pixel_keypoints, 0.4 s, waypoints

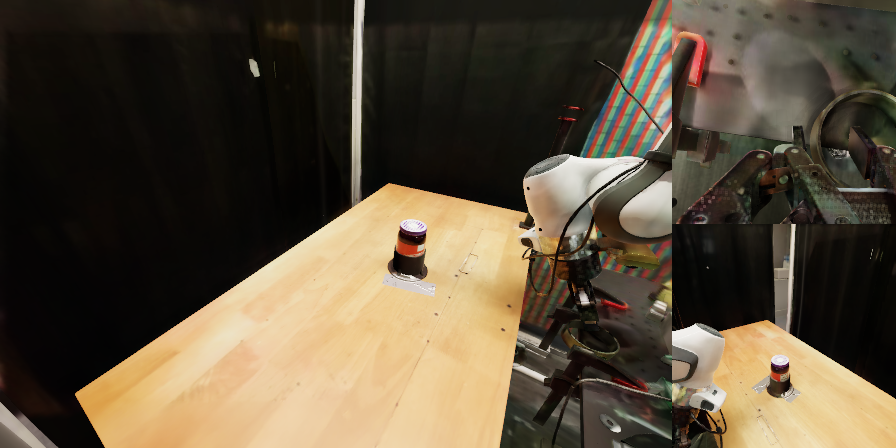R 524 195 566, 43 88 22, -49 43 -76, 39. Camera 472, -1 -87 -49

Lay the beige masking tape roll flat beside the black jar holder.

R735582517747648491749658544
